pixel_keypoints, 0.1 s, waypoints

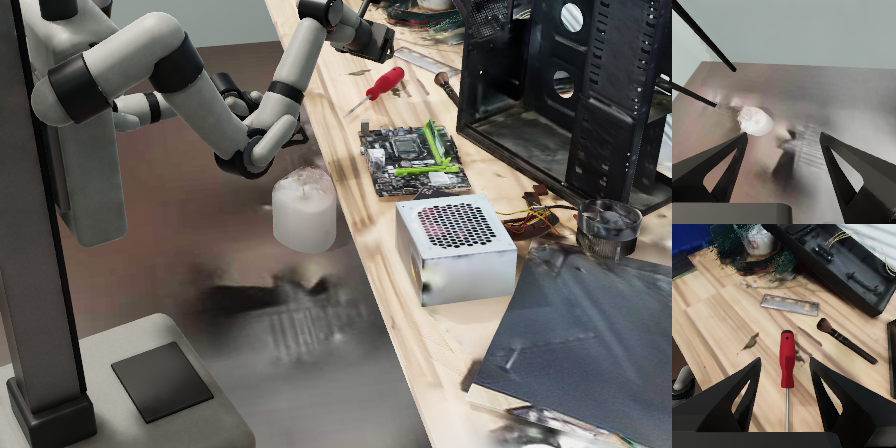R 78 -336 2159, 41 15 90, 85 30 -44, 59. L -92 -219 2526, 60 24 77, 46 68 -57, 89. Base. Camera 1067, 0 -82 -57

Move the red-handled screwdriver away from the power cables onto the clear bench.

R514214496521235497559250496 L425330500470378500449333500
